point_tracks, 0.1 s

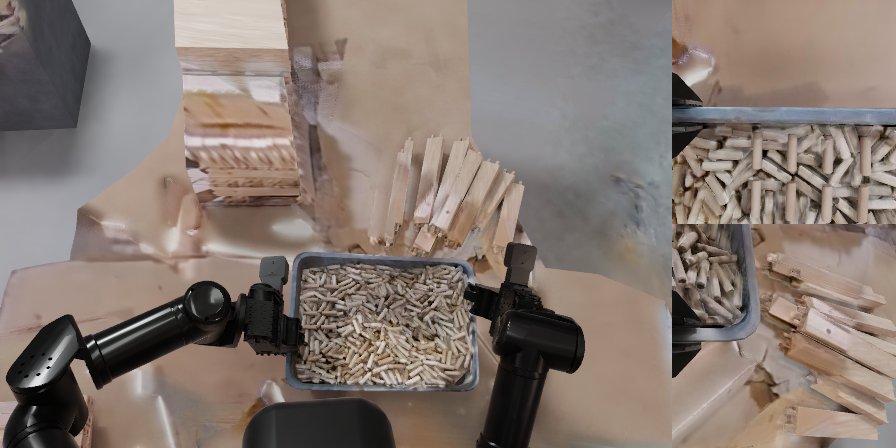R 285 138 1277, -19 -15 97, 96 19 22, 11. L -91 246 1215, 17 46 87, 99 -5 -16, 11. Camera 1320, 1 -49 -87
0: (499.7, 306.5, 1.160)
1: (466.8, 289.2, 1.273)
2: (480.4, 291.6, 1.280)
10: (274.0, 330.3, 1.110)
11: (297.3, 348.7, 1.213)
12: (282.0, 349.0, 1.218)

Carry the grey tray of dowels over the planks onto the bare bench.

0: (481.6, 305.6, 1.160)
1: (452.8, 288.2, 1.274)
2: (461.6, 289.8, 1.278)
10: (255.1, 326.8, 1.112)
11: (277.4, 345.8, 1.215)
12: (267.6, 346.0, 1.218)
